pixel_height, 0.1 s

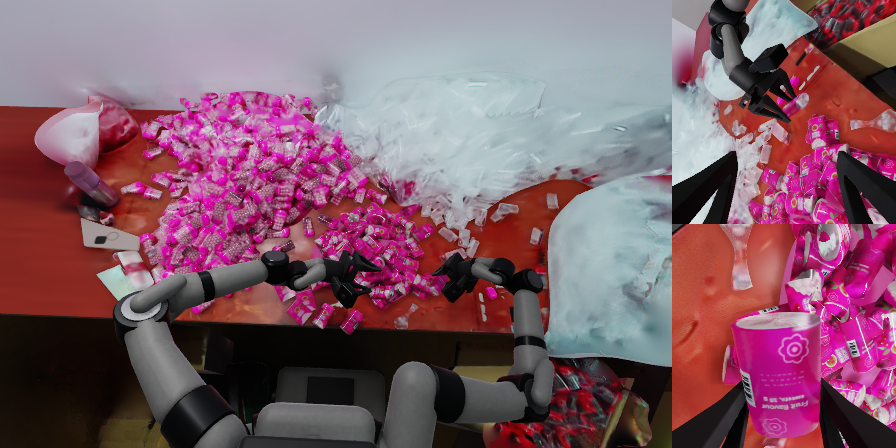R 303 1028 325, -52 85 4, -62 -41 67, 42. L 84 867 274, 92 40 -5, -35 72 -60, 63. Camera 1138, -1 90 44, 100 1 0

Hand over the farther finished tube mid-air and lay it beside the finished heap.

R445279098498500482488 L372279271500500500501
